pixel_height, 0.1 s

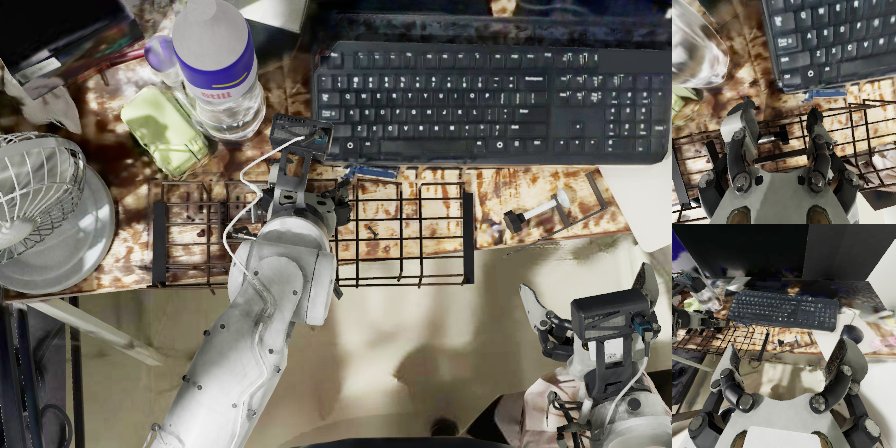R 258 1084 175, -17 28 95, 98 -1 17, 120. L -28 1250 314, 11 77 63, 99 0 -17, 64. Camera 1287, 0 98 20, 100 0 0

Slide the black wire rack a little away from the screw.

L313181038501500500487
